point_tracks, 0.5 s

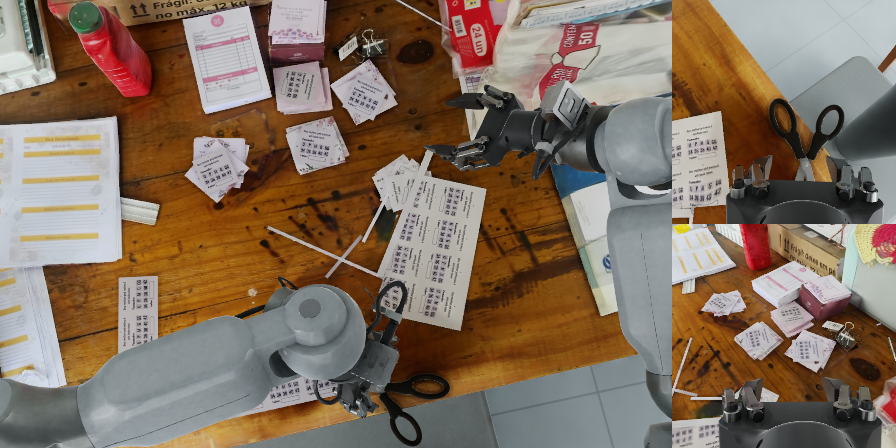R 141 -131 1142, -64 -13 76, 43 -88 21, 69. L 64 210 1135, 32 34 88, -41 89 -20, 64. Camera 1200, 0 -23 -97
0: (512.4, 130.1, 1.052)
1: (427.6, 154.4, 1.133)
2: (454.2, 97.8, 1.152)
10: (357.4, 364.1, 1.030)
11: (371.7, 411.6, 1.127)
12: (397.0, 353.1, 1.144)

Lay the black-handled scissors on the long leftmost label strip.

0: (512.2, 130.0, 1.051)
1: (427.5, 154.2, 1.133)
2: (454.0, 97.8, 1.152)
10: (369.3, 375.0, 1.034)
11: (379.5, 421.8, 1.131)
12: (406.9, 365.1, 1.148)
